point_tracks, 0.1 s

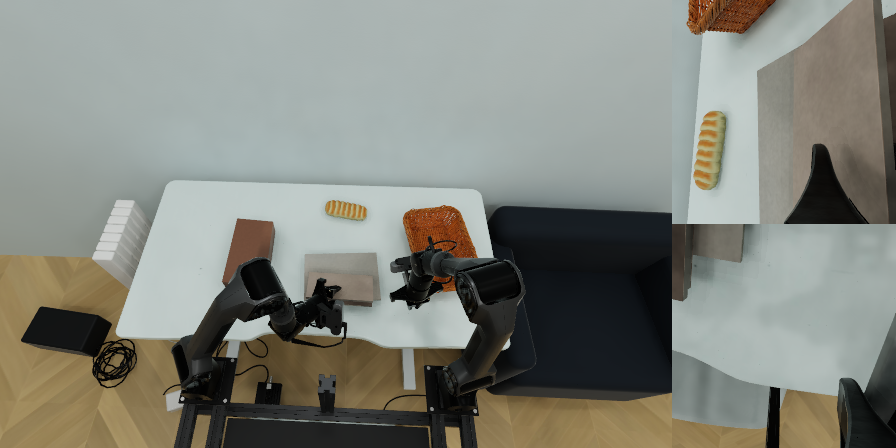R 218 229 1073, 1 63 77, 98 -17 12, 14. L 2 206 1095, 60 -20 78, -3 96 27, 35. Camera 1138, 1 -52 -85
0: (419.2, 282.6, 0.981)
1: (406.9, 305.4, 1.071)
2: (418.1, 303.1, 1.076)
10: (309.6, 310.6, 1.002)
11: (336.2, 303.5, 1.103)
12: (336.9, 286.3, 1.088)

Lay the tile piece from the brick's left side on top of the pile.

0: (419.2, 282.6, 0.981)
1: (408.1, 305.1, 1.072)
2: (417.0, 303.3, 1.075)
10: (308.8, 314.6, 1.008)
11: (334.4, 307.8, 1.110)
12: (335.3, 290.5, 1.096)
